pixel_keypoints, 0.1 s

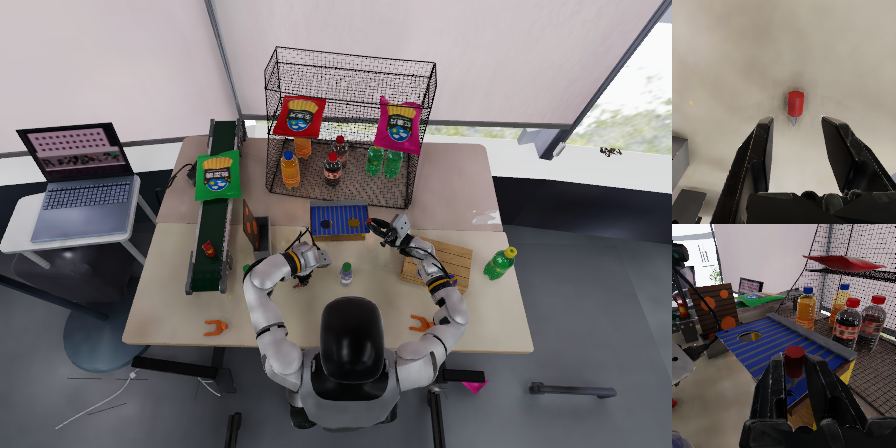R 101 -4 1101, -82 -46 35, 57 -70 43, 13. L -107 170 1158, -9 54 84, 42 78 -45, 35. Camera 1126, 2 -51 -86

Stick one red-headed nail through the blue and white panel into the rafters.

R570529503531504506536496500 L466557500470596498462570502
